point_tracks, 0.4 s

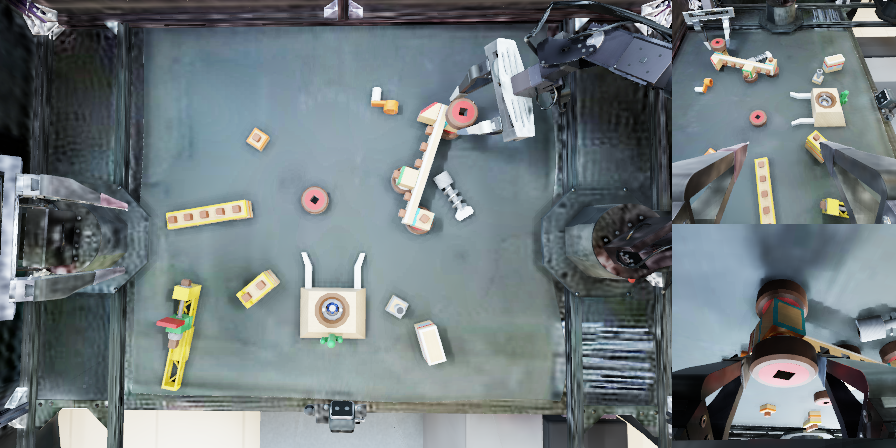R 218 -190 620, -48 13 87, 18 98 -5, 51. L -243 15 397, 79 5 61, -3 100 -4, 60. Camera 700, -2 -4 -100
0: (530.1, 78.8, 0.516)
1: (459.8, 92.4, 0.622)
2: (467.9, 132.5, 0.618)
10: (-43.0, 234.9, 0.324)
11: (111.7, 274.7, 0.396)
12: (115.5, 201.4, 0.399)

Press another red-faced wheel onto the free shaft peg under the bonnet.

0: (527.0, 79.2, 0.523)
1: (460.6, 104.6, 0.628)
2: (463.9, 121.0, 0.626)
10: (-42.6, 234.9, 0.325)
11: (111.9, 274.8, 0.396)
12: (115.7, 201.2, 0.399)
